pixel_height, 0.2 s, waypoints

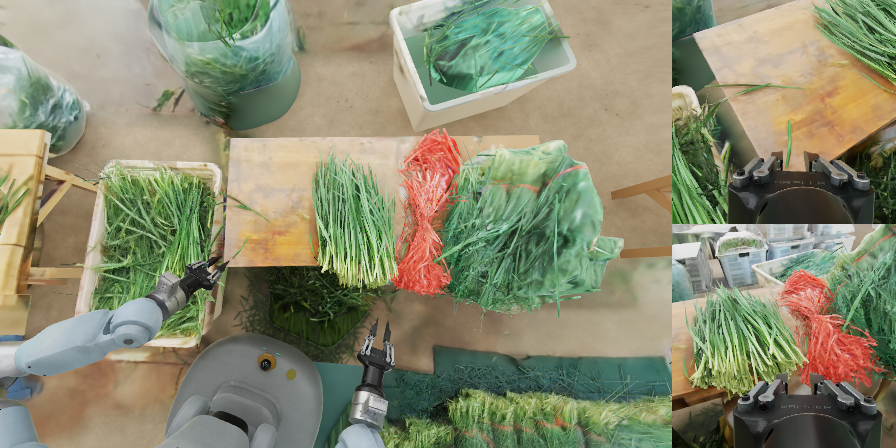R 127 851 -135, 26 56 78, 95 1 -33, 26. L -340 930 36, 32 81 49, 85 -1 -53, 26. Camera 1495, 0 99 16, 100 0 0

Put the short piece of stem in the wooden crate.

R388322651496502500499 L225257566493501505499
